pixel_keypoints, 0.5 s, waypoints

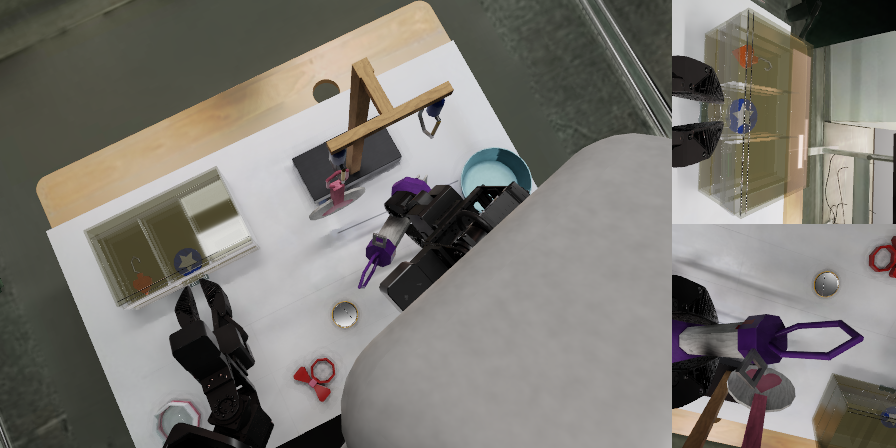R 94 -6 873, -30 -4 95, -65 -72 -23, 30. L -216 100 931, -39 -61 69, 88 -47 9, 17. Camera 1023, 0 -18 -98

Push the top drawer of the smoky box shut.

R603498500569501496561486504 L380679501382575502338610499
